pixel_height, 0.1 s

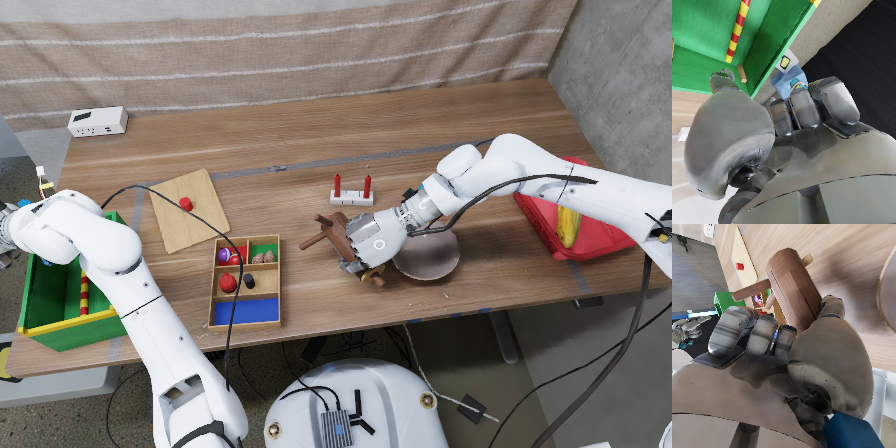R 44 745 420, -38 77 52, 83 3 56, 57, tips -55 -130 235, -53 -200 236, -20 -142 134, 1 -143 131, 21 -149 124. L -553 657 372, -14 99 -4, -99 -14 -6, 70, tips -74 126 220, -75 210 220, -32 149 122, -11 150 120, 9 156 113. Camera 850, 0 84 54, 100 0 0

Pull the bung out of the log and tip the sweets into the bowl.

R357243123501500500457i500500500r500500500 L037248193500500500502t500500500i500500500l500500500
